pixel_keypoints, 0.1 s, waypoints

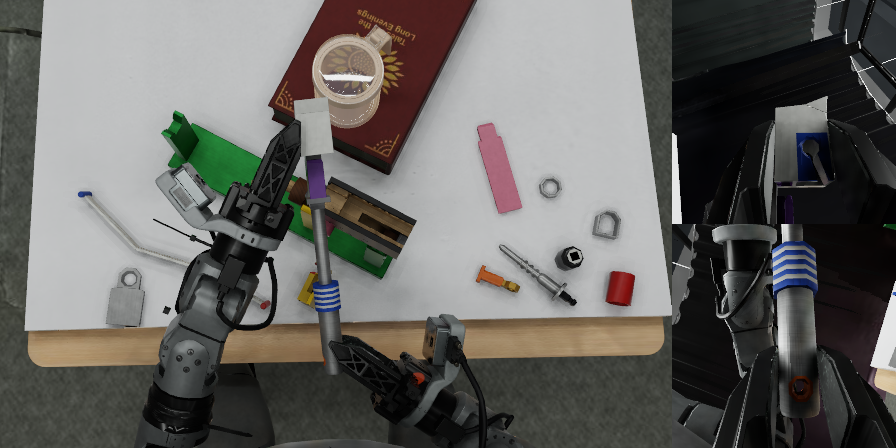R 3 121 756, -81 -57 -14, -7 -14 99, 21. L -39 -82 677, 42 -90 -12, 8 16 -98, 29. Camera 952, 0 -18 -98

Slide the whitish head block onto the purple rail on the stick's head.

R598774498505680514504670486 L403541498460362520459362479
